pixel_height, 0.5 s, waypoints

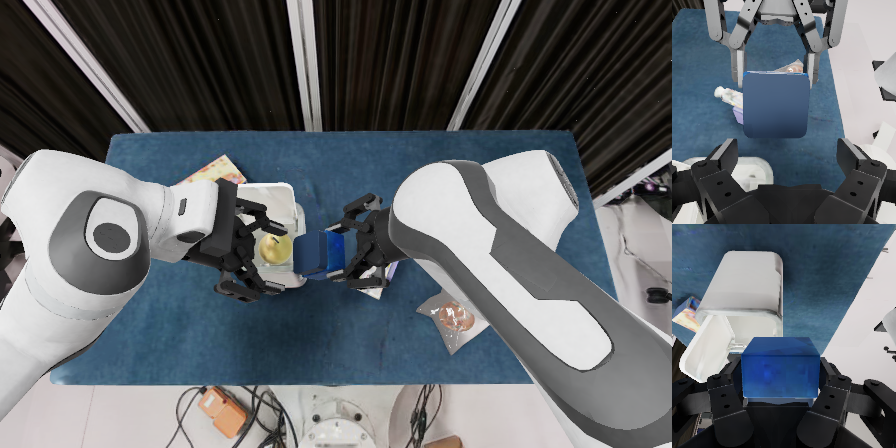R -3 585 187, -71 71 -1, 4 3 -100, 62. L -89 580 175, 69 72 -4, 1 -6 -100, 85. Camera 864, 0 93 37, 100 0 0

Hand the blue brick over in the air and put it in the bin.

R314250269529463476460 L183230286479458541501
